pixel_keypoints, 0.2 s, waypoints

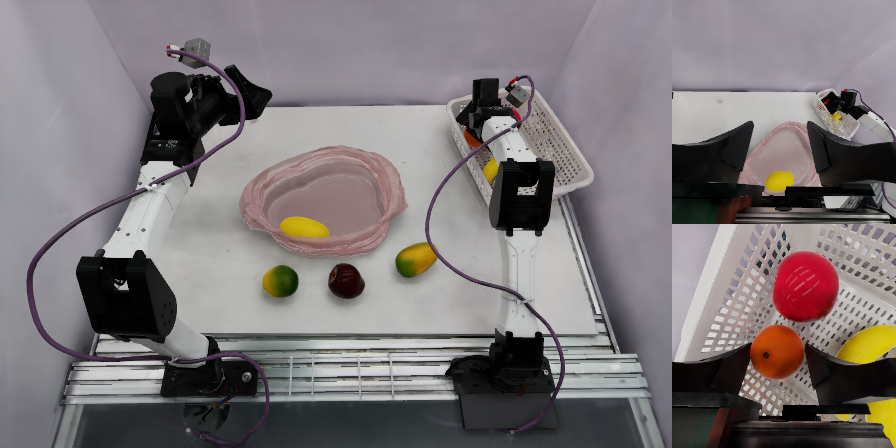R 399 -255 1191, 41 -20 89, 69 70 -16, 84. L -175 -259 869, 42 -70 57, 83 5 -56, 84. Camera 958, -3 -51 -86

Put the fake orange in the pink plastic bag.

R638365507629346508658385506 L379360500433304500396313500
